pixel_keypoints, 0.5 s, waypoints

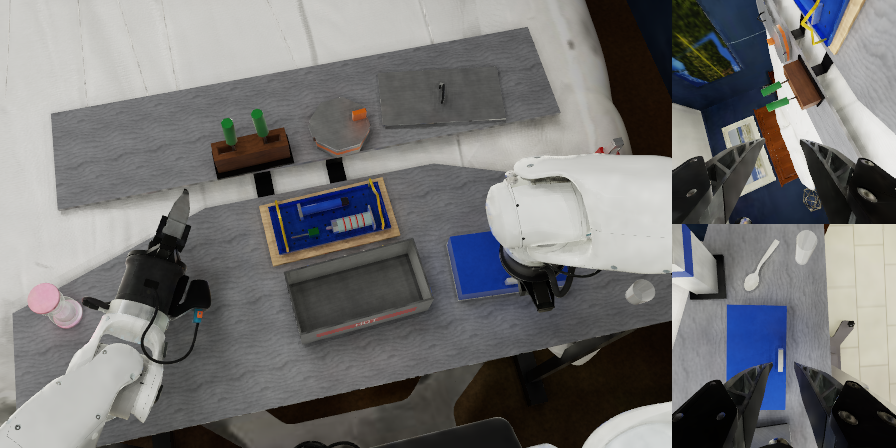R 259 69 956, 18 34 93, 14 92 -36, 33. L -219 -27 931, 19 -86 47, -40 37 84, 44. Camera 1143, 0 -36 -93

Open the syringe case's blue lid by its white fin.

R689532500677546499685595501 L315588501360489496324452505
